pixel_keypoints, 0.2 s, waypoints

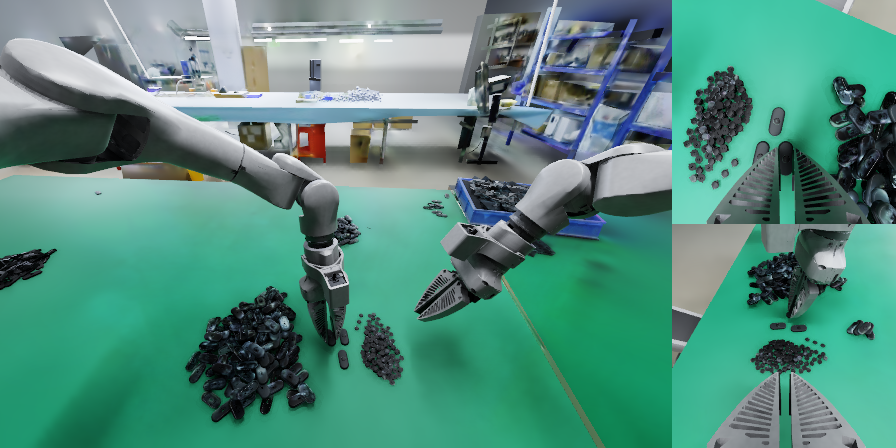R 183 186 569, -54 72 43, -7 -56 83, 12. L -14 257 629, 7 92 38, -93 20 -31, 17. Base. Camera 593, 0 -84 -54

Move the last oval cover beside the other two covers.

R629578500589643495583620504 L492605504489670506501666499 B500500500
